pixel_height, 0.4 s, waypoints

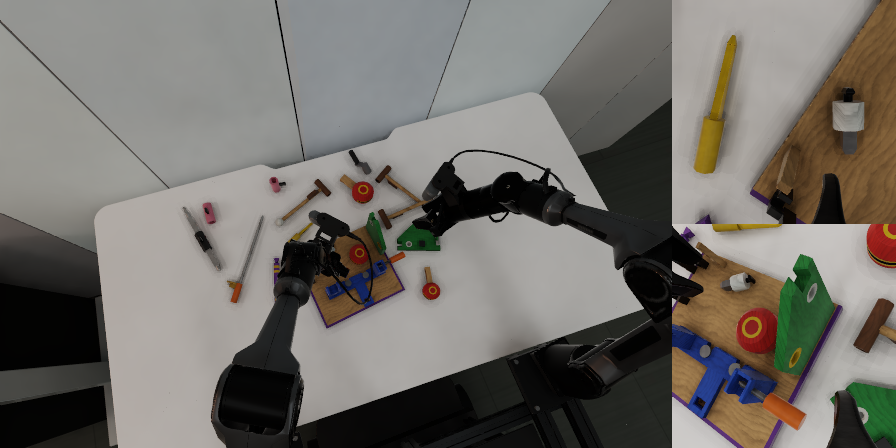R 198 766 266, -57 82 9, 54 29 79, 46. L -26 843 187, 13 97 22, 88 -1 -48, 32. Camera 916, 0 95 31, 100 0 0

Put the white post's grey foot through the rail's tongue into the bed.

R423216150500500500499 L324257069500500500499
